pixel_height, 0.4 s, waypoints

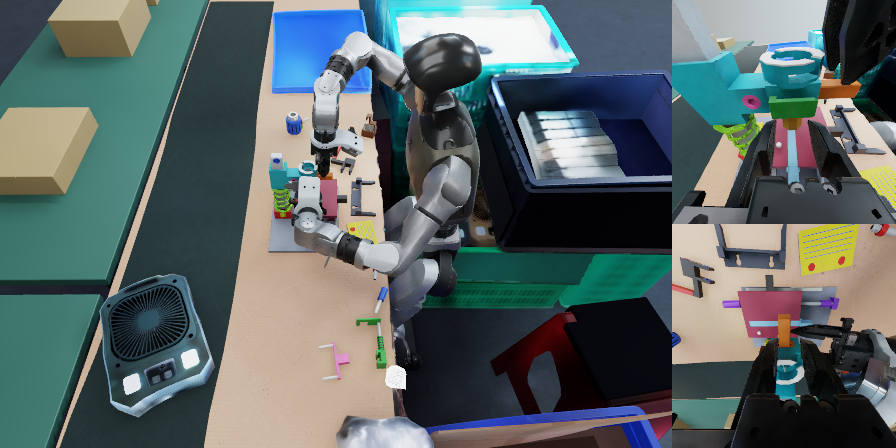R -28 770 767, -5 100 -1, -1 -1 -100, 23. L -64 823 749, -3 28 96, 100 7 1, 34. Camera 948, 0 79 61, 100 0 0

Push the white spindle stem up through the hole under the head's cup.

R325167188500499498501 L309194124499498497501
